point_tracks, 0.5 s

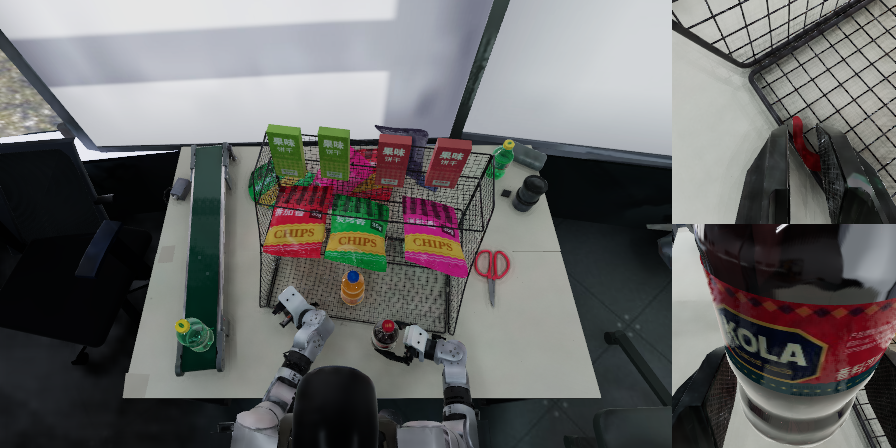R 114 280 1020, -92 -16 35, 32 -83 46, 61. L -133 224 1126, -55 -8 83, 68 -62 39, 13. Camera 1108, -2 -48 -88
0: (431.1, 350.5, 0.978)
1: (377.8, 353.7, 1.002)
2: (386.6, 322.1, 1.039)
10: (308.9, 318.2, 1.027)
11: (291.5, 302.1, 1.133)
12: (282.6, 310.7, 1.120)

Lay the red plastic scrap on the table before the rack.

0: (431.1, 350.5, 0.977)
1: (380.0, 345.7, 1.011)
2: (384.5, 329.8, 1.029)
10: (309.1, 319.5, 1.029)
11: (290.3, 305.7, 1.134)
12: (284.9, 310.7, 1.126)
